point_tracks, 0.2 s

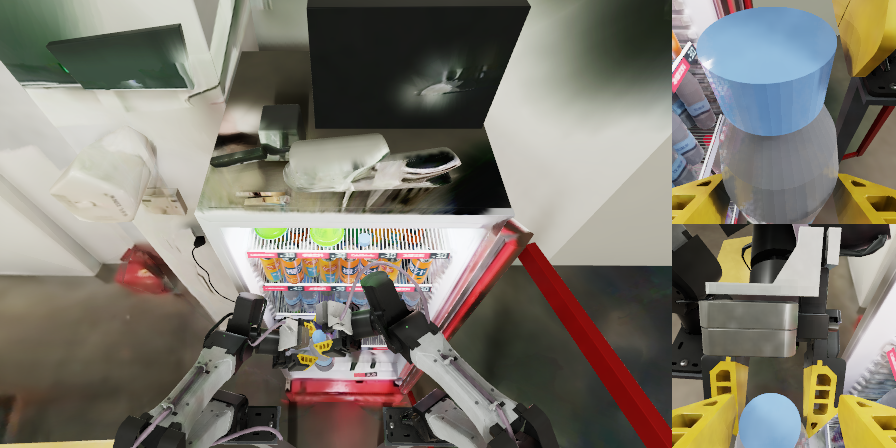R -37 239 804, -89 27 37, -4 -85 53, 52. L -54 289 860, 92 21 34, 3 82 -57, 51. Camera 1448, -1 -57 -82
0: (369.5, 322.9, 0.760)
1: (319.5, 348.8, 0.784)
2: (319.1, 316.2, 0.823)
10: (263.3, 341.1, 0.819)
11: (313.0, 361.5, 0.840)
12: (313.3, 331.2, 0.881)

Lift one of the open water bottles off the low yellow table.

0: (370.2, 326.8, 0.762)
1: (320.2, 353.3, 0.784)
2: (319.7, 320.9, 0.824)
10: (263.4, 341.0, 0.819)
11: (313.1, 352.9, 0.851)
12: (313.3, 339.5, 0.869)
